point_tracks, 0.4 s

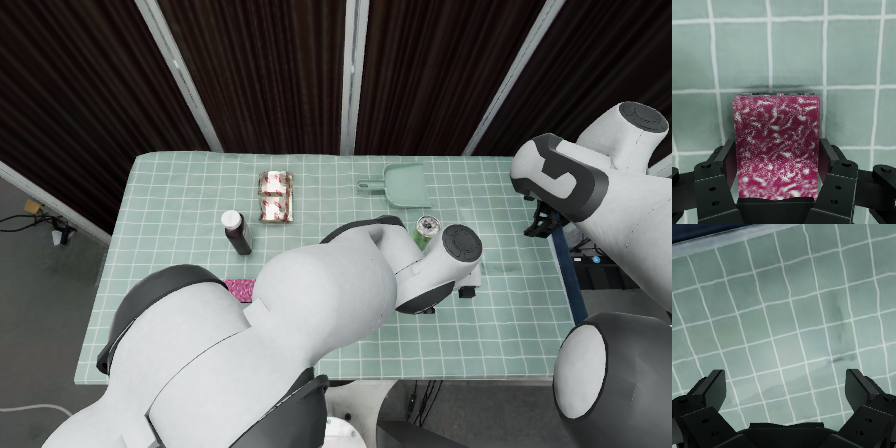R 438 -20 819, -2 42 91, -22 89 -41, 85. L 199 165 878, -1 41 91, -1 91 -41, 54. Camera 888, 2 -41 -91
0: (559.9, 188.7, 0.710)
1: (529.1, 195.6, 0.840)
2: (529.2, 236.2, 0.797)
10: (430.3, 278.1, 0.769)
11: (419.2, 307.0, 0.863)
12: (416.6, 277.0, 0.894)

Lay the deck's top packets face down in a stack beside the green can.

0: (560.0, 188.7, 0.709)
1: (529.1, 195.7, 0.840)
2: (529.2, 236.1, 0.797)
10: (432.6, 277.1, 0.774)
11: (420.3, 297.6, 0.877)
12: (419.0, 283.9, 0.891)
